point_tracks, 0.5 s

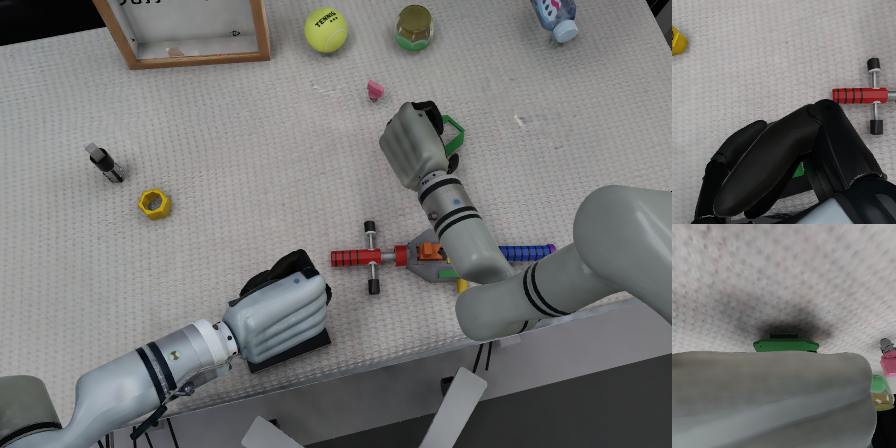R 142 -124 826, 38 -10 92, -70 -67 22, 76, tips -21 81 126, -32 145 136, -29 87 77, -41 86 60, -60 81 54. L -61 60 666, -12 -19 98, 99 -2 11, 28, tips 17 94 112, 42 117 138, 36 84 80, 49 85 63, 64 81 53. Camera 770, 0 -32 -95
0: (411.0, 135.7, 0.716)
1: (456.9, 160.9, 0.815)
2: (408.5, 119.1, 0.837)
3: (-0.021, 0.081, 0.126)
4: (-0.032, 0.145, 0.136)
5: (-0.029, 0.087, 0.077)
6: (-0.041, 0.086, 0.060)
7: (-0.060, 0.081, 0.054)
10: (287.5, 309.0, 0.549)
11: (304.5, 274.3, 0.669)
12: (264.0, 275.6, 0.663)
13: (0.017, 0.094, 0.112)
14: (0.042, 0.117, 0.138)
15: (0.036, 0.084, 0.080)
16: (0.049, 0.085, 0.063)
17: (0.064, 0.081, 0.053)

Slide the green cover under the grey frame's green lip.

0: (408.6, 140.6, 0.727)
1: (442.1, 153.7, 0.832)
2: (419.1, 133.9, 0.842)
3: (-0.021, 0.085, 0.123)
4: (-0.033, 0.139, 0.136)
10: (287.6, 308.9, 0.549)
11: (307.7, 274.1, 0.669)
12: (260.9, 275.6, 0.663)
14: (0.041, 0.116, 0.138)
